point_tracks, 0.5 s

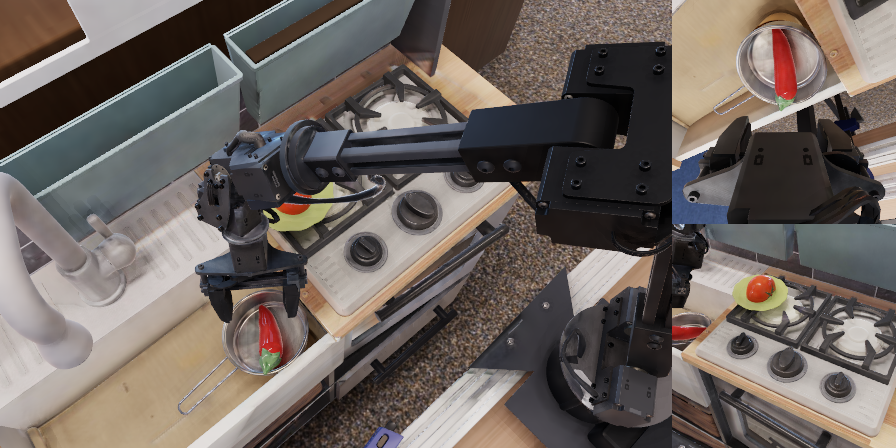R -74 76 512, 3 77 64, 100 -8 5, 54. Camera 550, 1 -45 -89
0: (240.1, 204.1, 0.435)
1: (219.4, 306.8, 0.510)
2: (297.3, 300.0, 0.514)

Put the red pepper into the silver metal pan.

done
